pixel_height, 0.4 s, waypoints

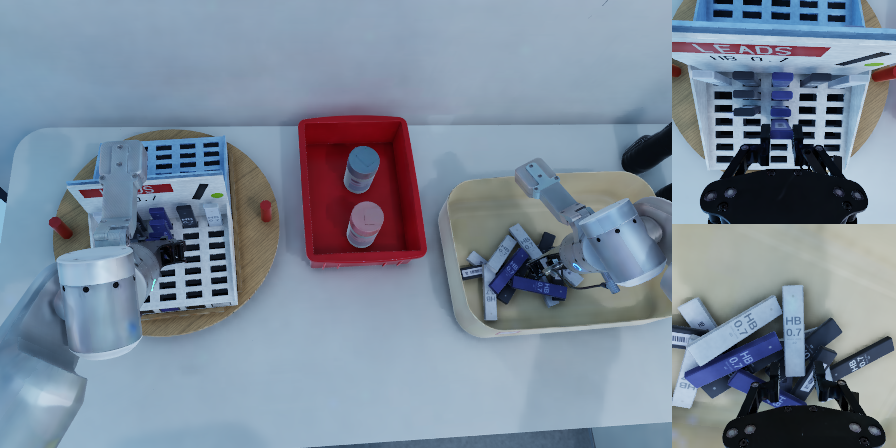R 410 811 265, 13 96 24, 86 -22 46, 31. L -167 705 232, -6 87 49, 99 0 12, 19. Camera 868, 9 93 36, 100 -10 0

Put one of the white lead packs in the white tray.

R544261045498500500500 L157248151501500499488
